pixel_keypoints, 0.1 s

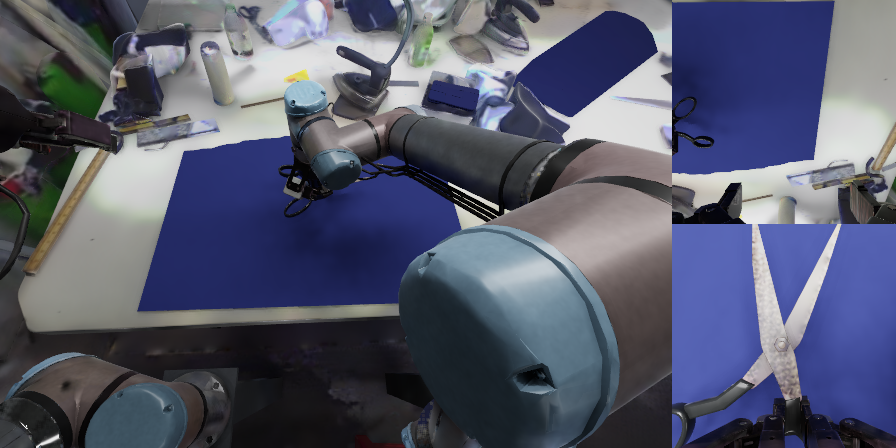R -56 -80 790, -1 45 89, 57 74 -37, 15. L -366 -114 426, -2 -3 100, -100 1 -2, 87. Camera 747, 1 -45 -89

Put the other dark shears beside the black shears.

R518395527513436519518442528 L153341500208383500287382500
